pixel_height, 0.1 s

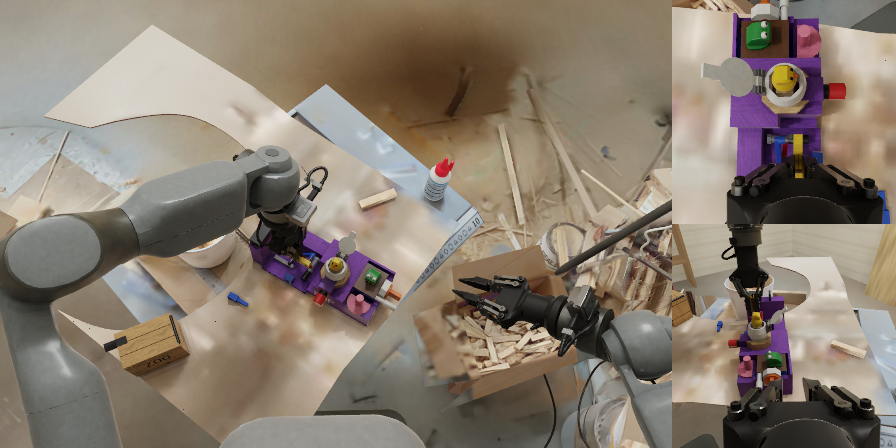R 236 928 329, -70 54 46, 55 0 83, 25. L -68 1028 427, 14 99 -8, -52 1 -86, 10. Camera 1113, 1 90 44, 100 -1 0

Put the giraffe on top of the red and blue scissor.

R461287185500500500499 L300255085501500499490
